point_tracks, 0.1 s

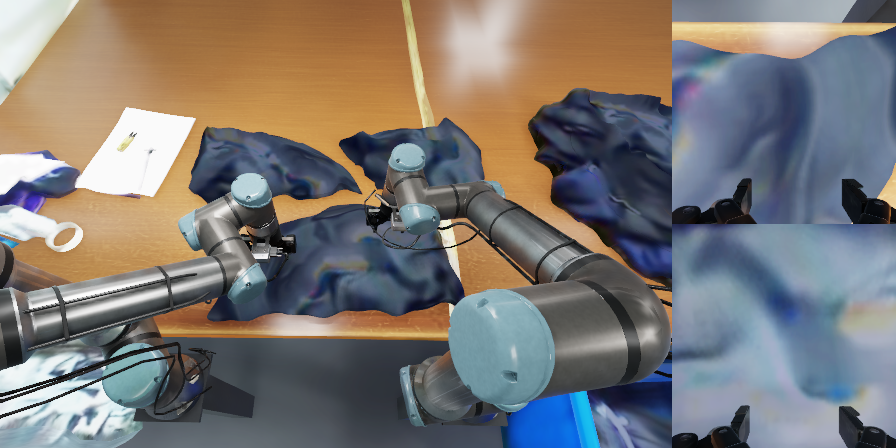R 154 15 1022, -1 52 86, -100 -1 -1, 74. L -176 88 974, -1 51 86, -100 -1 -1, 75. Camera 1004, 1 -51 -86
0: (394.9, 206.3, 0.920)
1: (404.6, 229.4, 1.023)
2: (372.4, 229.1, 1.022)
10: (265.8, 234.6, 0.871)
11: (255.6, 255.5, 0.974)
12: (289.8, 255.8, 0.975)

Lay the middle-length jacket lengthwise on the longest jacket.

0: (396.4, 201.2, 0.899)
1: (406.2, 225.1, 1.002)
2: (373.2, 224.9, 1.001)
10: (264.5, 229.7, 0.850)
11: (254.3, 251.5, 0.952)
12: (289.2, 251.8, 0.953)
